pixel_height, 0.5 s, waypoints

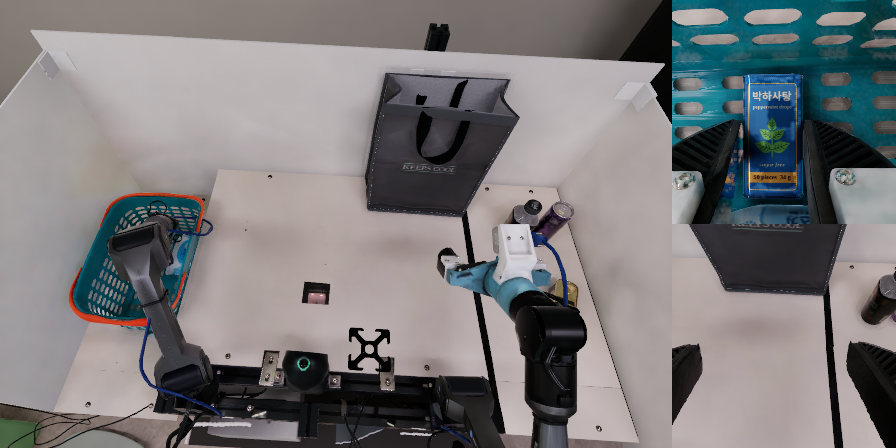R 281 617 325, -1 64 77, 100 0 1, 96. L -527 1061 518, -40 92 1, 9 3 100, 39. Camera 1084, 2 85 53, 100 -3 0

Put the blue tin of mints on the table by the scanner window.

L151253093500503500461
